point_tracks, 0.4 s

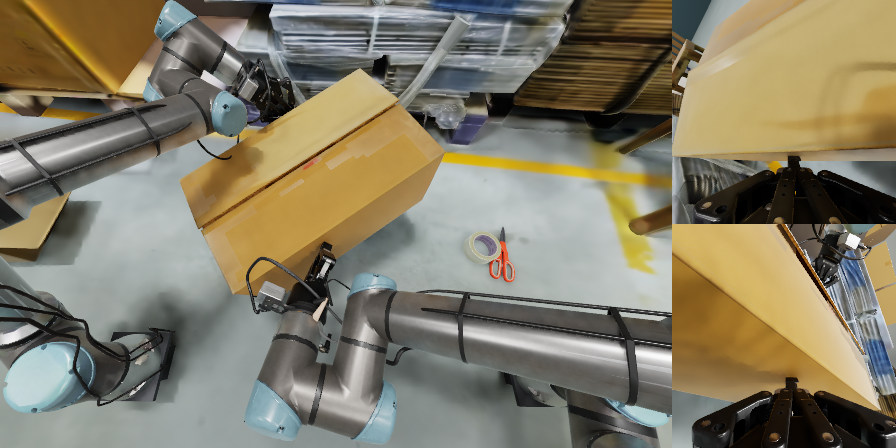R -22 54 550, 20 -65 73, 42 -62 -66, 0. L -105 -290 677, 69 32 65, -66 64 39, 0. Camera 854, -1 -41 -91
0: (311.2, 294.7, 0.462)
1: (324.4, 250.8, 0.557)
2: (328.0, 245.8, 0.544)
10: (258.3, 87.9, 0.599)
11: (295.4, 120.5, 0.680)
12: (299.8, 114.6, 0.673)

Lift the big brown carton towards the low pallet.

0: (309.6, 294.1, 0.458)
1: (322.7, 249.6, 0.552)
2: (326.3, 244.5, 0.538)
10: (256.1, 87.5, 0.593)
11: (294.0, 120.4, 0.674)
12: (298.4, 114.4, 0.666)
